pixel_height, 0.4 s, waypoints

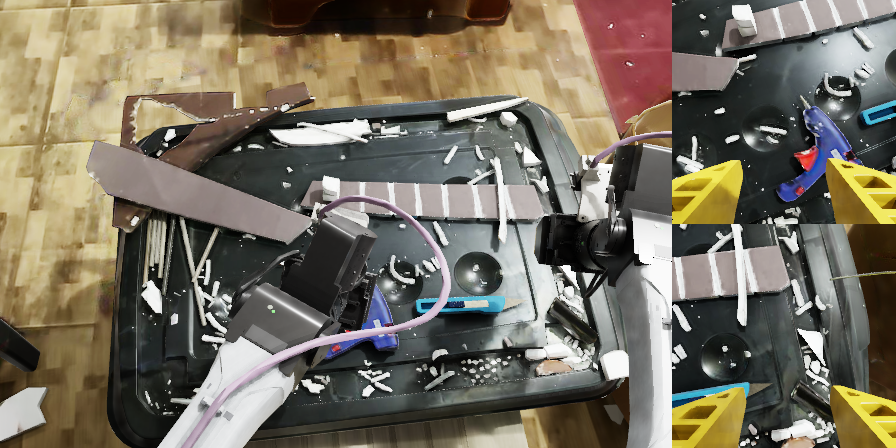R 298 718 321, 5 91 42, 99 0 -11, 51. L -14 712 271, 13 84 53, 97 2 -26, 51. Camera 866, -1 90 44, 100 2 0

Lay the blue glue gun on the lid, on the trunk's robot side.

done
